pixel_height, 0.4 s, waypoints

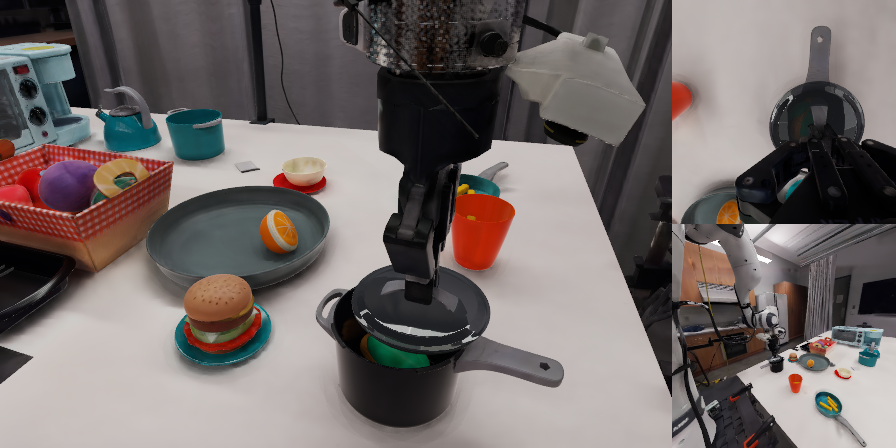R 63 217 280, 1 100 0, -39 1 -92, 12. Camera 339, -1 50 87, 100 2 0

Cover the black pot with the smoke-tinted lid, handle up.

R398299103500500500488
